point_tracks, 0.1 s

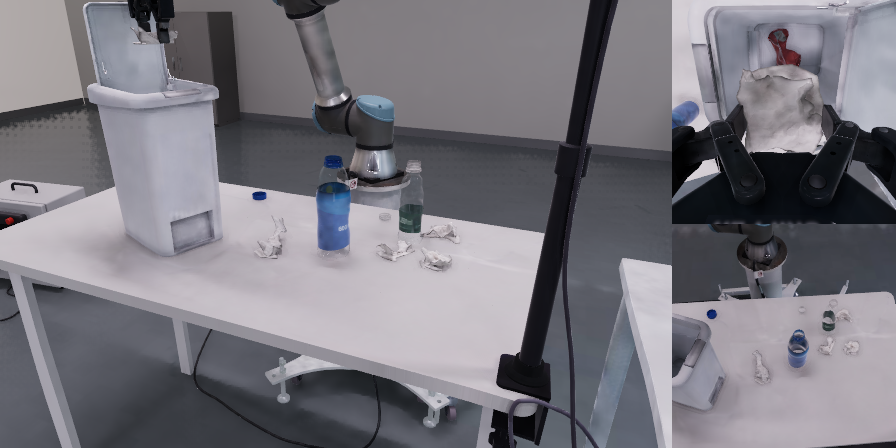R -362 -370 998, 1 92 38, -71 -27 65, 69. Camera 484, 0 -92 -40
0: (146.0, -27.6, 0.952)
1: (166.1, 39.9, 0.969)
2: (144.8, 38.8, 1.027)

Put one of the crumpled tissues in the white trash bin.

0: (144.4, 37.0, 0.976)
1: (162.0, 102.1, 1.004)
2: (143.3, 95.6, 1.053)
